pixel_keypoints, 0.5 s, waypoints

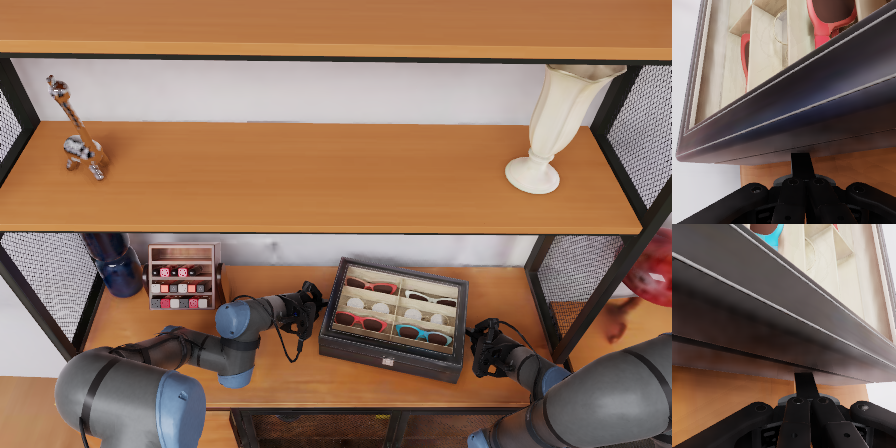R 329 266 1295, -39 -20 90, 16 -98 -15, 0. L -27 203 1351, 65 0 76, -16 98 15, 0. Camera 1173, 2 -67 -74

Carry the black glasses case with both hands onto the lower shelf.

R666679475632654477634646478 L457615474491611475492604476
